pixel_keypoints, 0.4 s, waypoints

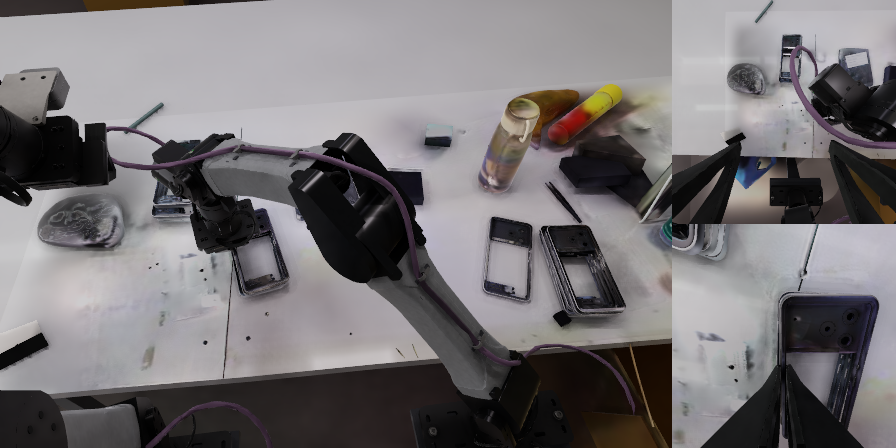R -185 37 804, -5 45 89, 94 -28 19, 5. L -313 -57 520, -5 15 99, 99 -10 7, 90. Camera 702, 0 -60 -80

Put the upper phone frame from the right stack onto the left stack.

R387486503392534504402530503
